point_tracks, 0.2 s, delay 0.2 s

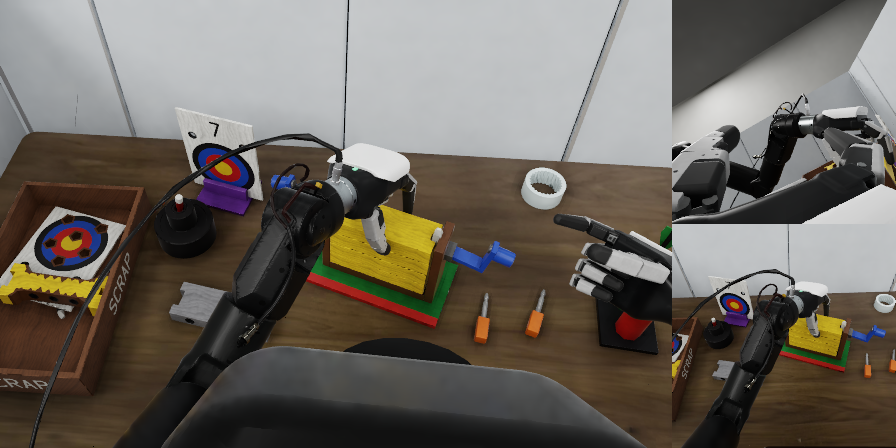R 286 14 720, -86 -41 -29, -11 -41 91, 73, tips -5 92 187, -4 184 182, -14 122 115, -33 124 111, -52 128 109. L 84 3 865, 36 64 68, 50 -75 44, 57, tips 10 102 184, 8 178 179, 17 123 114, 36 124 110, 55 128 108. Camera 815, 0 -61 -79
0: (653.7, 275.7, 0.755)
1: (600.3, 254.0, 0.678)
2: (562.7, 220.0, 0.763)
3: (-0.005, 0.092, 0.187)
4: (-0.004, 0.184, 0.182)
5: (-0.014, 0.122, 0.115)
6: (-0.033, 0.124, 0.111)
7: (-0.052, 0.128, 0.109)
10: (368.2, 165.7, 0.784)
11: (408.3, 205.6, 0.882)
12: (383.0, 246.7, 0.849)
13: (0.010, 0.102, 0.184)
14: (0.008, 0.178, 0.179)
15: (0.017, 0.123, 0.114)
16: (0.036, 0.124, 0.110)
17: (0.055, 0.128, 0.108)

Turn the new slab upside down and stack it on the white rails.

0: (650.0, 269.7, 0.763)
1: (572.2, 251.7, 0.723)
2: (560.9, 237.0, 0.754)
3: (-0.005, 0.119, 0.182)
4: (-0.005, 0.163, 0.178)
10: (368.1, 165.8, 0.783)
11: (412.3, 199.1, 0.887)
12: (379.1, 253.1, 0.844)
13: (0.010, 0.095, 0.185)
14: (0.008, 0.185, 0.179)
